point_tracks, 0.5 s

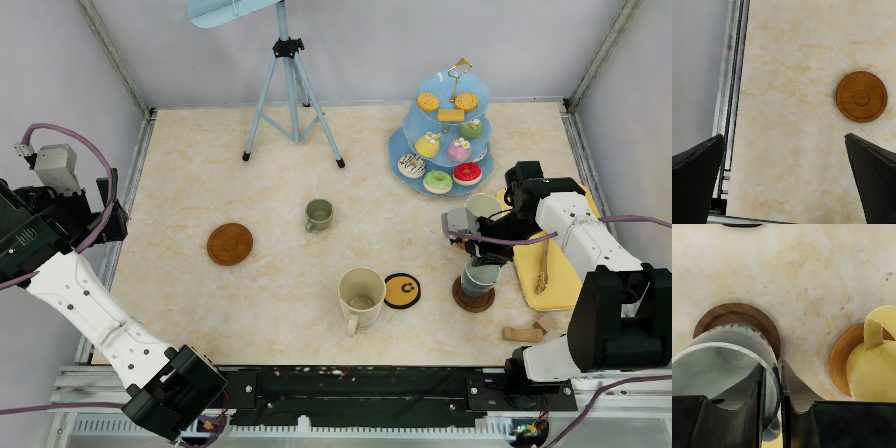R 283 73 939, -52 41 75, 1 -87 49, 10. L -406 -9 780, -4 -41 91, 100 -10 0, 89. Camera 950, -4 -49 -87
0: (522.6, 236.6, 0.849)
1: (475.5, 266.3, 0.932)
2: (473.5, 253.2, 0.947)
10: (61.9, 251.2, 0.671)
11: (129.2, 215.3, 0.780)
12: (65.2, 221.6, 0.780)

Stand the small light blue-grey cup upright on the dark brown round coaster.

0: (523.6, 239.6, 0.851)
1: (477.2, 268.0, 0.936)
2: (475.7, 259.1, 0.946)
10: (61.9, 251.2, 0.671)
11: (129.4, 215.3, 0.780)
12: (64.9, 221.6, 0.780)
